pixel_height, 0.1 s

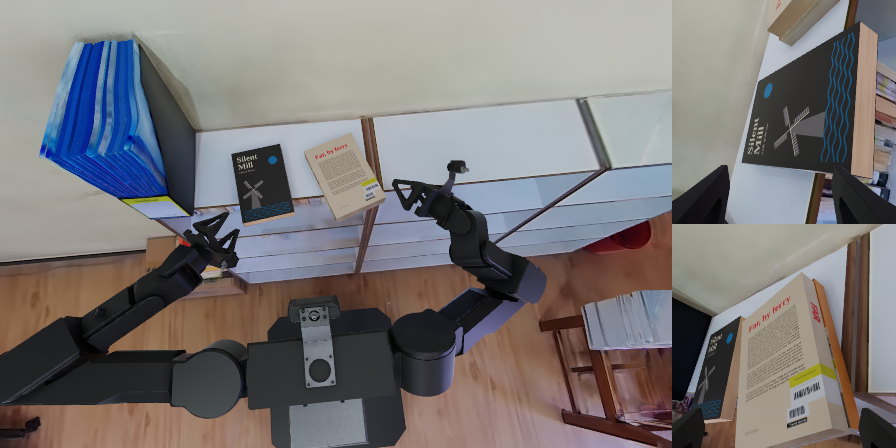R 157 784 352, -63 37 68, 67 71 23, 77. L -257 822 271, 50 31 81, 27 83 -49, 52. Camera 1212, -1 95 31, 100 1 0

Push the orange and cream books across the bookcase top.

R406191415495497512501 L232225380497502501501
